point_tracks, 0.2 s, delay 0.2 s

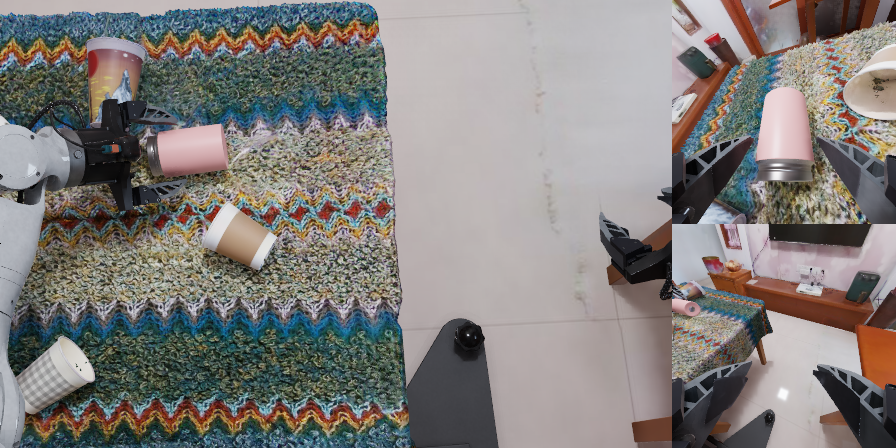R 364 -15 953, -33 -55 77, 91 -39 12, 79. L -232 -103 1126, 68 -11 73, 13 99 2, 79. Camera 1097, 0 -28 -96
0: (705.5, 270.5, 0.861)
1: (601.2, 227.3, 0.947)
2: (672.4, 195.9, 0.959)
10: (98.3, 156.1, 1.039)
11: (178.5, 186.4, 1.127)
12: (168.8, 117.8, 1.125)

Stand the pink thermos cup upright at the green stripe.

10: (105.1, 156.1, 1.047)
11: (184.1, 186.3, 1.136)
12: (174.6, 118.1, 1.133)
